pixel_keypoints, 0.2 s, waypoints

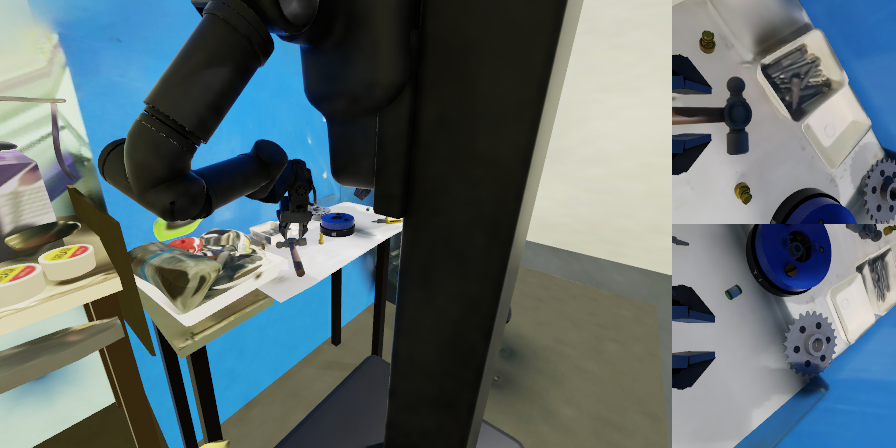R 93 -115 1181, -56 81 17, -31 -39 87, 26. L -123 25 865, -17 64 74, 97 -3 25, 35. Camera 393, 0 -94 -35

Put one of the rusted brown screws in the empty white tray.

R526416480514460486510456477 L460469500468512501446513499
